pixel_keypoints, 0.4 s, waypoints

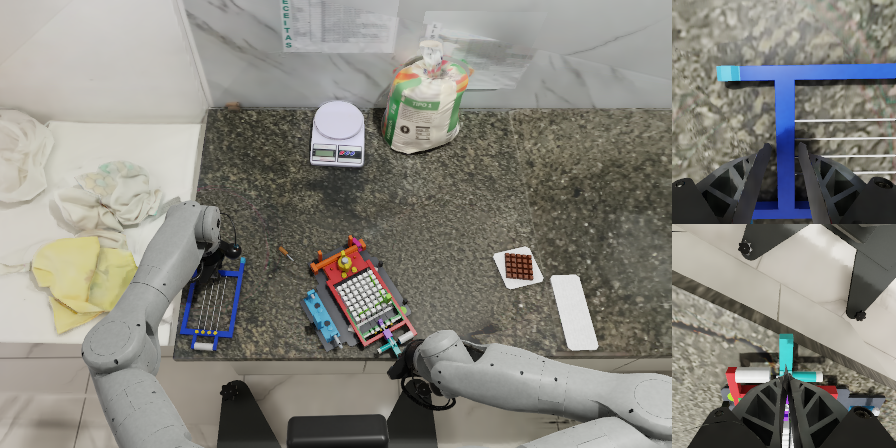R 158 299 1159, -17 19 97, -87 44 -24, 2. L -302 117 1308, -1 47 88, -8 88 -47, 27. Camera 1236, 2 -47 -88

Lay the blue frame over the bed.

R586702500571694500566699501 L373541502382576507383565497
